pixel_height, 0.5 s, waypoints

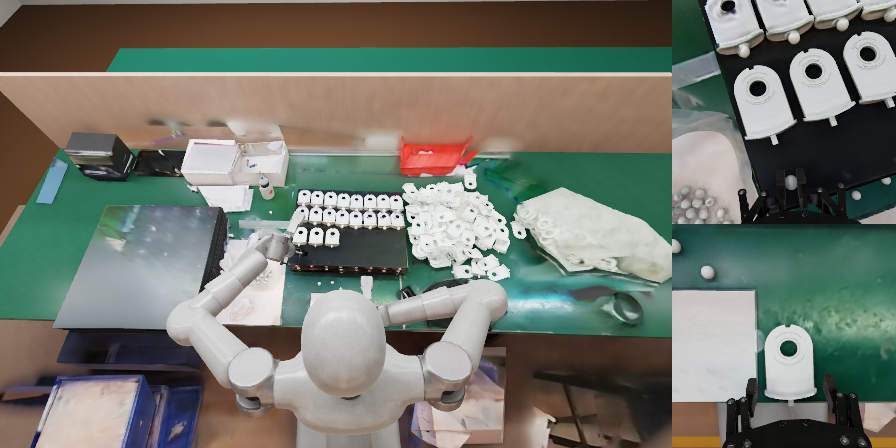R 78 1294 351, -1 95 32, 100 1 2, 66. L -182 1223 592, 13 91 39, 95 -1 -30, 11. Camera 1349, -2 86 51, 100 2 0

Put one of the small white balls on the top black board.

R364316051499500500501 L298251127500500500489
